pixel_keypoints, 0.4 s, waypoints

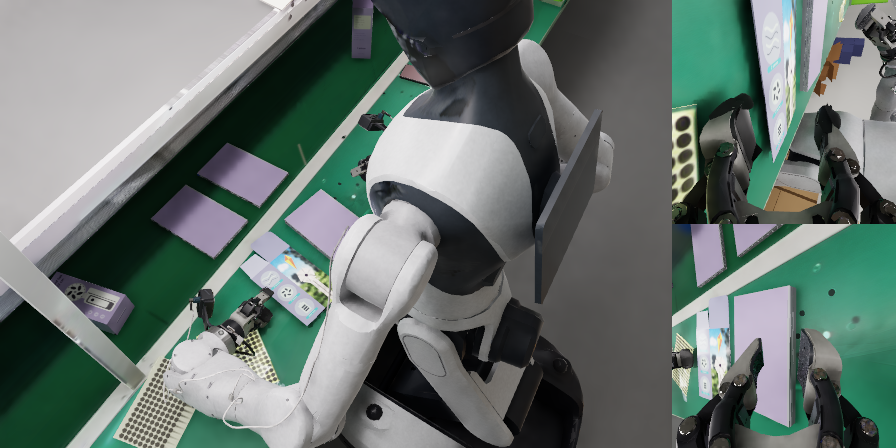R 56 -134 1335, -77 26 58, 56 -17 81, 31. L -164 180 1202, 50 -45 74, 25 -74 -62, 49. Camera 1148, 0 -56 -83

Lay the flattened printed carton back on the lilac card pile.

R561399499518424502526421497 L397661499433599497427631501
